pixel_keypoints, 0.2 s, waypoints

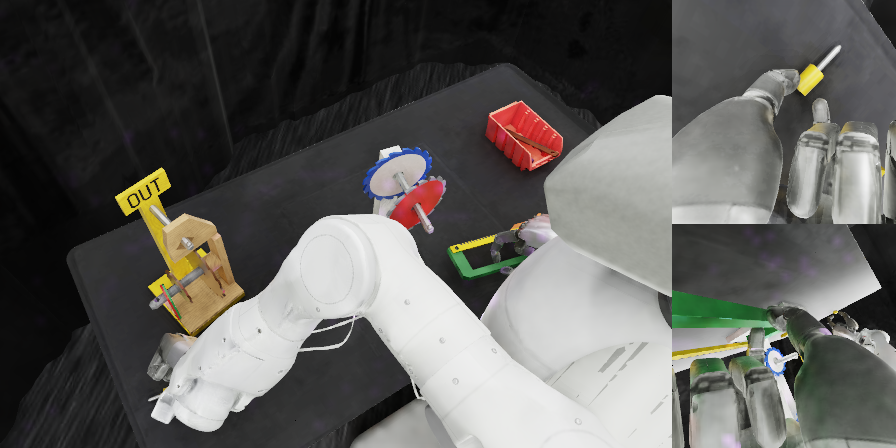R 324 82 1043, -57 55 61, 42 83 -36, 11, tips -40 -85 194, -40 -103 195, -24 -78 98, -3 -82 92, 18 -87 80. L -284 285 933, -54 65 53, -41 -76 51, 26, tips -45 75 197, -44 109 196, -25 75 101, -5 77 96, 15 81 86. Camera 960, 1 -56 -83

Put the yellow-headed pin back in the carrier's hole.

R703499500651545493656558494t500500500 L365692505335726506342764503t500501500i500500500r500500500
